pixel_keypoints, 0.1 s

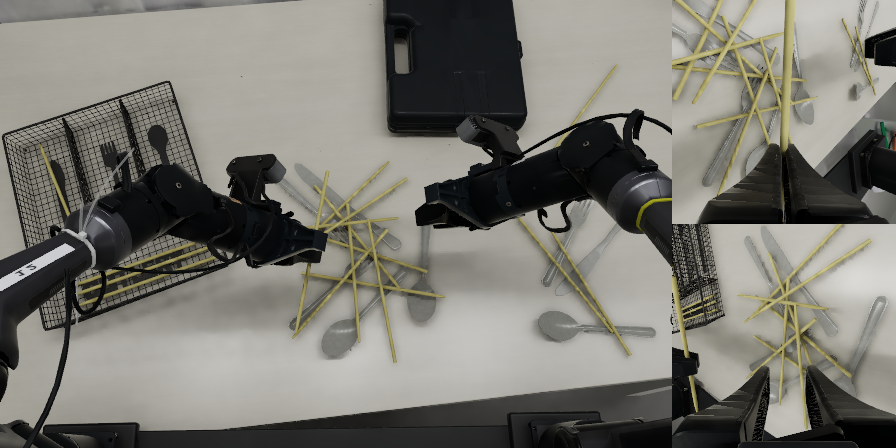R 124 -10 768, -63 25 73, 77 10 63, 25. L -32 34 751, 64 26 72, 75 1 -67, 4. Camera 849, 2 -37 -93

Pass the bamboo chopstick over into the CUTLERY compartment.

R703447494616494509644491506 L372505498445550512434543506
